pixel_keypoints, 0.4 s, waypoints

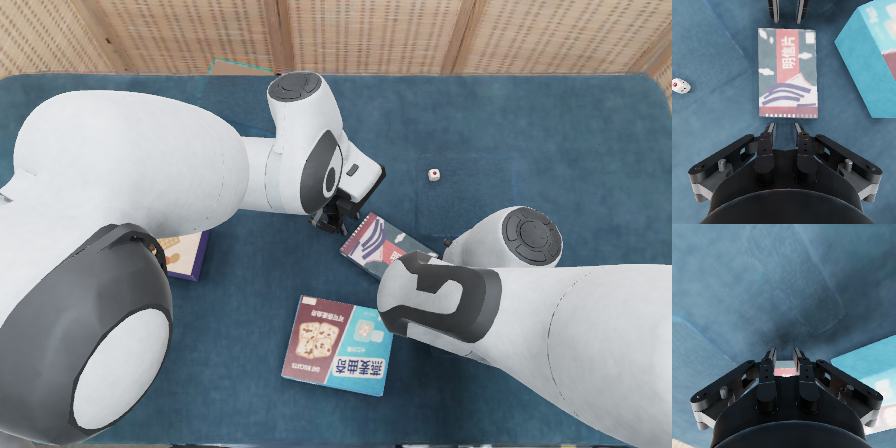R 174 102 845, -11 27 95, -61 74 -28, 29. L 19 -9 893, 22 50 84, -59 75 -30, 30. Camera 861, 0 -35 -94

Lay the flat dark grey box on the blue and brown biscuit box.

R627570513611569512593605511 L497435506501507507520474507
